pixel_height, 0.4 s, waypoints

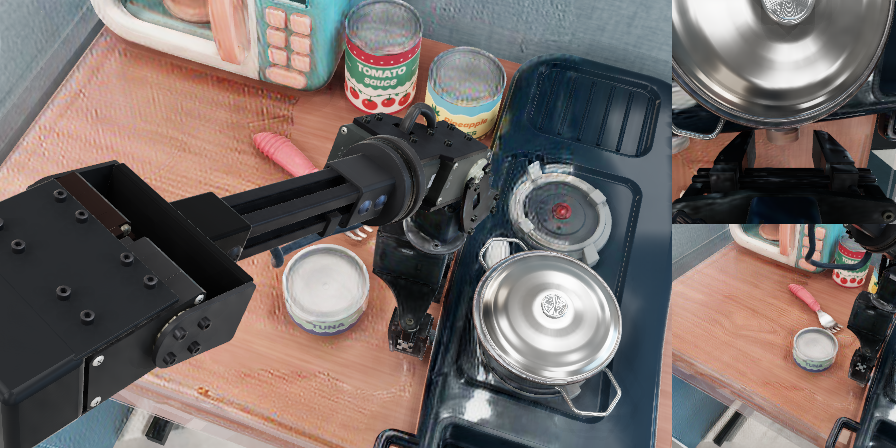R 59 566 261, -5 99 -16, -31 -17 -94, 45. Camera 611, 0 86 51, 100 0 0

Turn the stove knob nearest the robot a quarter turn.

R411322026458498514475
